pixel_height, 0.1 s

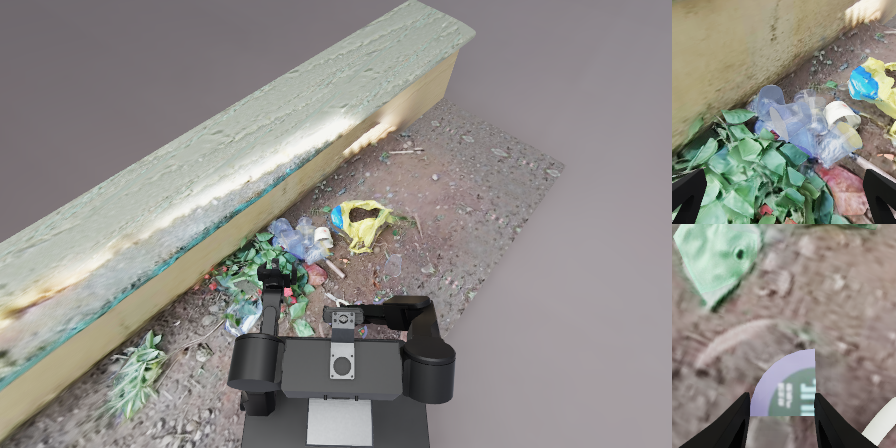R 23 1554 477, -48 87 11, 25 1 97, 40. L -193 1271 609, 1 38 92, 100 4 -3, 99. Camera 1596, 2 85 53, 100 -2 0

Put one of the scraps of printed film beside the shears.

R330323025501493500490
